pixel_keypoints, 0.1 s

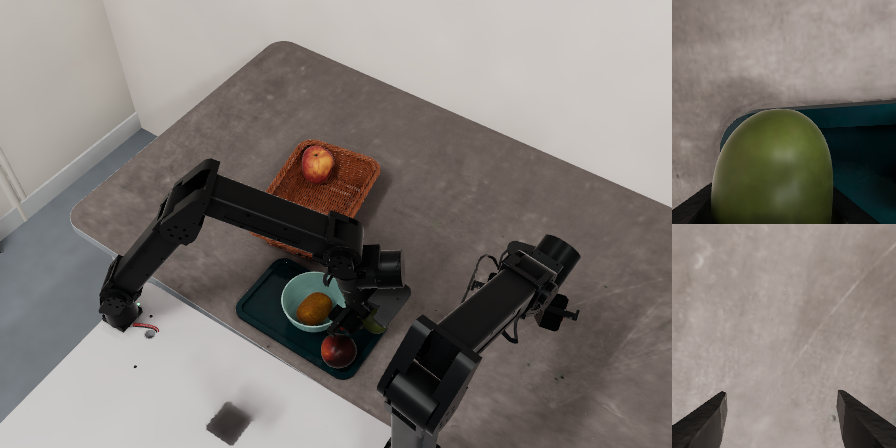R 319 143 1198, 17 23 96, 92 30 -23, 52. L 58 167 1286, 21 52 83, -64 71 -28, 49. Camera 1154, 0 -63 -78

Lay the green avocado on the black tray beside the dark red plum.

R689610500660612501704634500 L519596506525648510537628502
